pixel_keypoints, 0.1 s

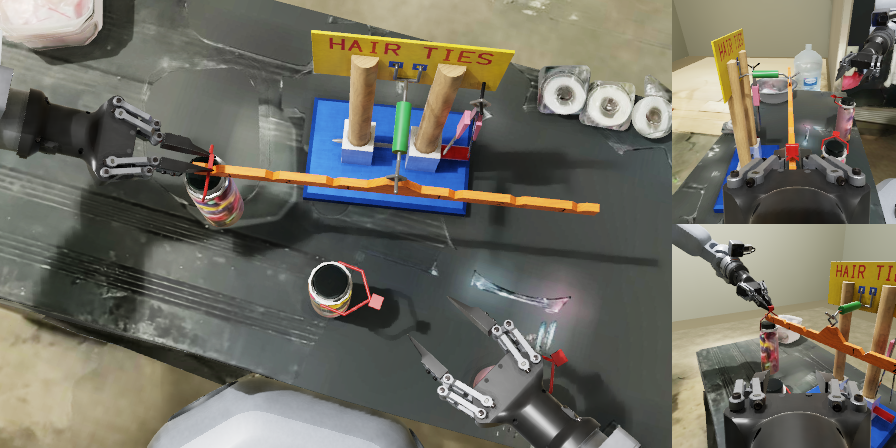R 104 103 863, -67 -61 44, 72 -67 16, 58. L -143 -68 893, 91 19 38, -10 97 -23, 15. Camera 1134, 0 -22 -98

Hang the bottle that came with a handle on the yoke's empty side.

R684765500571687500626606500 L261375509370424510372398506
